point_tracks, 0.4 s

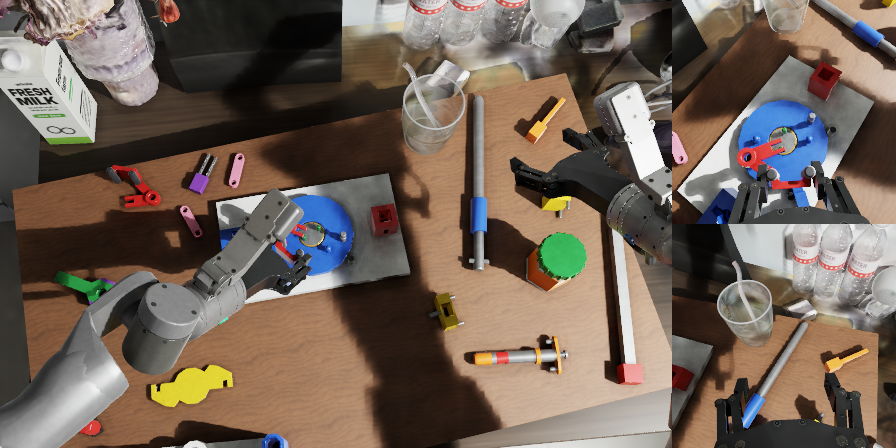R 255 -89 891, -42 -48 77, 87 -47 18, 72. L -60 33 937, 46 -28 84, 76 62 -20, 41. Camera 1042, 0 -32 -95
0: (614.6, 195.5, 0.798)
1: (513.5, 168.8, 0.882)
2: (574.7, 135.0, 0.899)
10: (235.9, 281.9, 0.836)
11: (307.4, 264.4, 0.931)
12: (272.0, 234.4, 0.943)

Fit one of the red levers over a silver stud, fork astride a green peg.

10: (237.1, 280.7, 0.840)
11: (304.8, 260.4, 0.936)
12: (276.5, 236.5, 0.946)
